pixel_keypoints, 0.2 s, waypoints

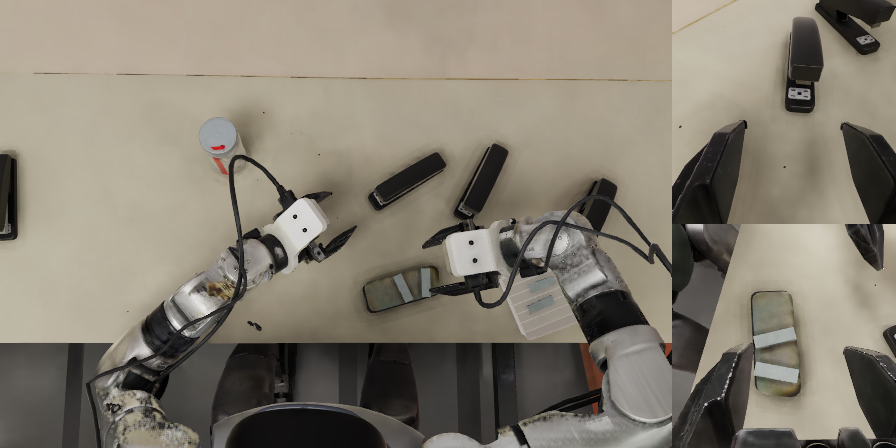R 128 55 762, -72 25 65, -18 -97 16, 51. L 4 -13 805, 71 -44 55, 58 80 -12, 51. Camera 855, 3 -16 -99

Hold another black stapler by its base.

R684534500604608500593521500 L444541501528515498497447499
